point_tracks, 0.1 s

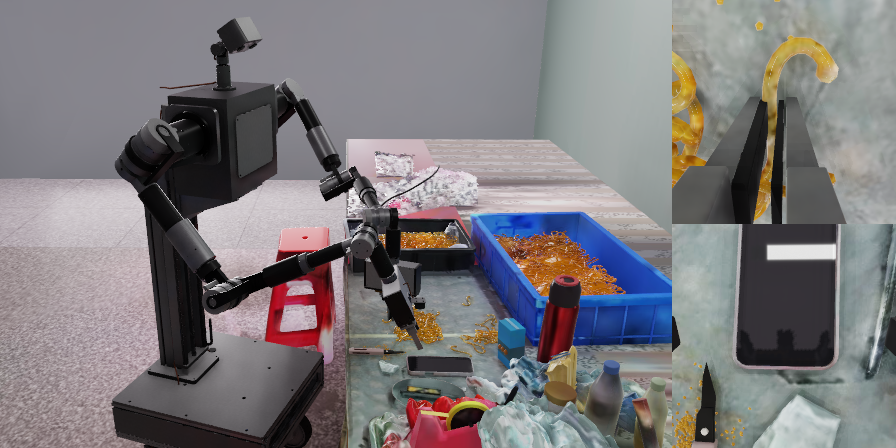R 197 270 1605, 43 85 30, -2 34 -94, 82. L 158 260 1866, 1 96 29, -90 -12 41, 4. Camera 896, 0 -94 -34
0: (397.2, 294.5, 1.569)
1: (415.0, 324.7, 1.653)
2: (418.9, 345.7, 1.557)
10: (392.4, 276.1, 1.831)
11: (387.7, 314.9, 1.871)
12: (395.5, 316.4, 1.861)

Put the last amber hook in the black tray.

0: (397.0, 295.6, 1.570)
1: (414.5, 325.9, 1.654)
2: (417.9, 347.1, 1.559)
10: (392.2, 276.2, 1.831)
11: (388.3, 315.1, 1.870)
12: (394.9, 316.3, 1.862)
